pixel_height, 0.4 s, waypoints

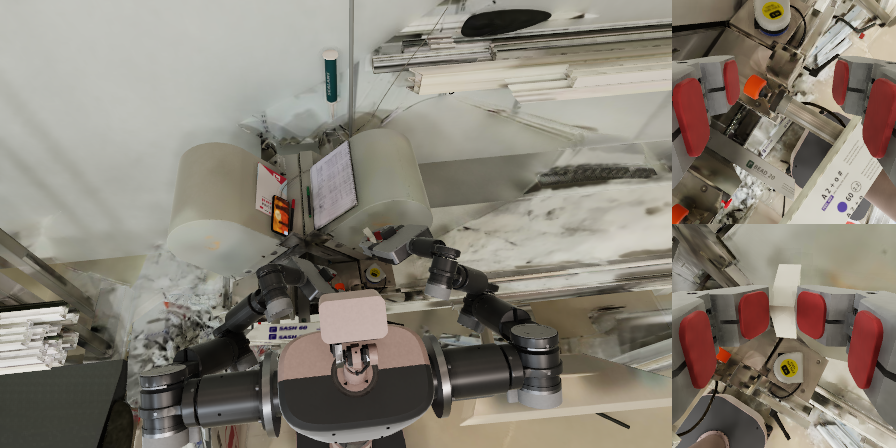R 84 1162 719, -38 74 56, 82 -1 58, 16. L -17 1261 591, 42 86 30, 57 1 -82, 86. Camera 1428, -2 83 56, 100 3 0

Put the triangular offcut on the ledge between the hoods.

R333224331512502509500 L329297159497518508498
